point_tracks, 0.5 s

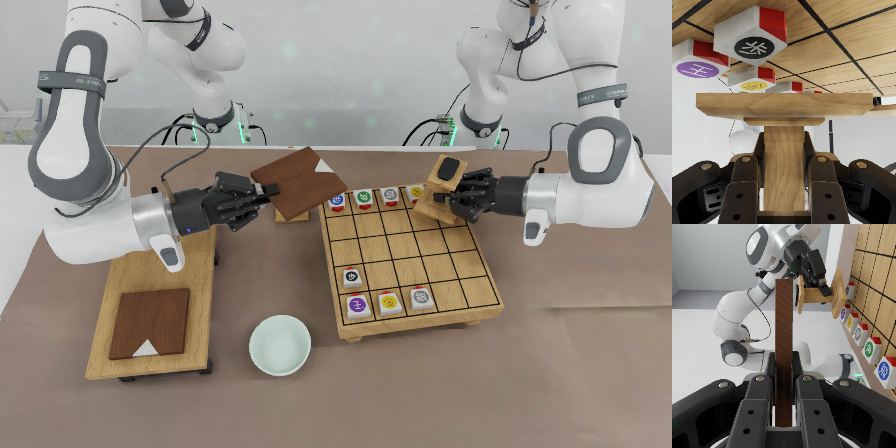R -111 -53 747, 95 -24 20, -1 60 80, 13. L 217 -65 884, -82 -9 57, -46 71 -54, 27. Camera 873, 2 -59 -81
0: (201.4, 209.3, 0.724)
1: (270.8, 186.7, 0.734)
2: (272.8, 199.3, 0.760)
10: (502.8, 195.6, 0.816)
11: (438.2, 200.1, 0.872)
12: (445.7, 184.8, 0.897)

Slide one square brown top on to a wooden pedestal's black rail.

0: (210.7, 209.1, 0.739)
1: (279.0, 190.1, 0.754)
2: (280.0, 197.4, 0.770)
10: (462.2, 202.1, 0.803)
11: (405.8, 193.9, 0.878)
12: (411.2, 187.9, 0.887)
